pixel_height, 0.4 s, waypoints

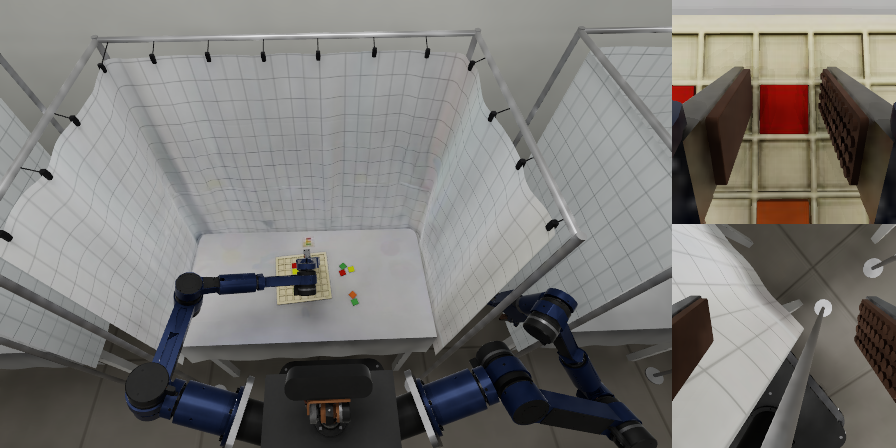R 481 1034 371, -2 96 28, 77 20 -61, 63. L -115 1312 678, -6 87 50, 99 0 12, 32. Camera 1337, 0 83 55, 100 0 0

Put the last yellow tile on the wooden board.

R492309303500500500501 L315257100480543509501
